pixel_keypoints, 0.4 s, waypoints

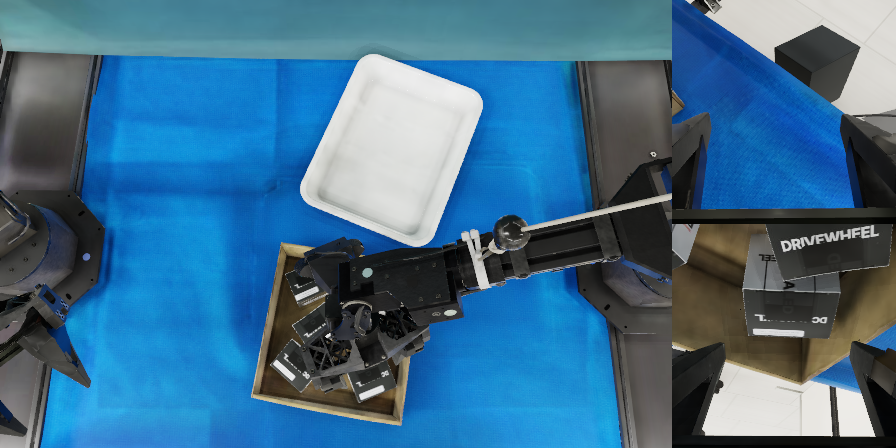R 44 191 670, 12 60 79, 92 -36 13, 69. L -295 183 522, 53 77 36, -77 61 -17, 70. Camera 800, 1 -28 -96

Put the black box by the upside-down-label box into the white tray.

R524663591503738578565702572 L132643501177809500253721500
